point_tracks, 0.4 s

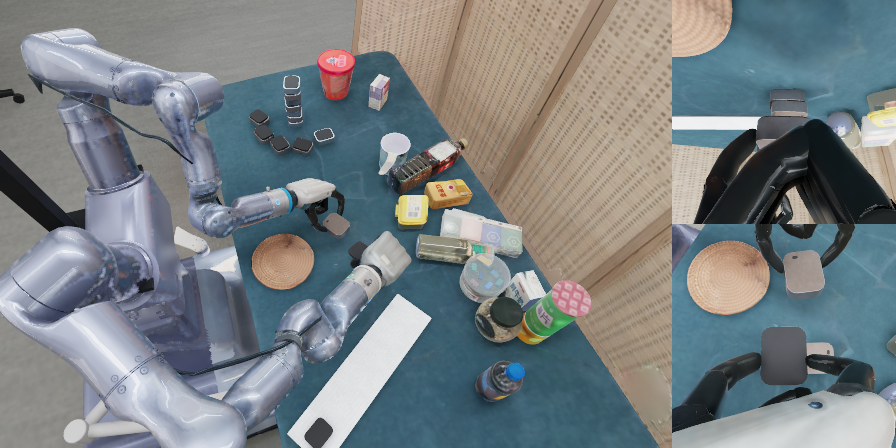R 61 65 858, -39 7 92, 73 -58 35, 39, tips 9 94 120, -3 127 144, -13 80 91, -31 83 85, -46 81 73. L -10 -5 952, 54 75 39, 62 -67 41, 46, tips 13 93 120, 31 131 139, 33 73 86, 42 80 64, 58 79 56. Camera 907, 0 -53 -85
0: (393.5, 254.5, 0.748)
1: (354.6, 262.8, 0.848)
2: (374.0, 246.0, 0.868)
3: (0.009, 0.094, 0.120)
4: (-0.003, 0.127, 0.144)
5: (-0.013, 0.080, 0.091)
6: (-0.031, 0.083, 0.085)
7: (-0.046, 0.081, 0.073)
10: (303.0, 182.1, 0.905)
11: (340.2, 212.7, 0.966)
12: (322.9, 231.1, 0.938)
13: (0.013, 0.093, 0.120)
14: (0.031, 0.131, 0.139)
15: (0.033, 0.073, 0.086)
16: (0.042, 0.080, 0.064)
17: (0.058, 0.079, 0.056)

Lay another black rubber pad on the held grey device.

0: (390.0, 229.4, 0.793)
1: (353.1, 240.9, 0.889)
2: (364.7, 228.2, 0.907)
3: (0.008, 0.094, 0.120)
10: (303.0, 182.1, 0.904)
11: (337.6, 215.5, 0.961)
12: (325.6, 228.2, 0.942)
14: (0.031, 0.132, 0.139)
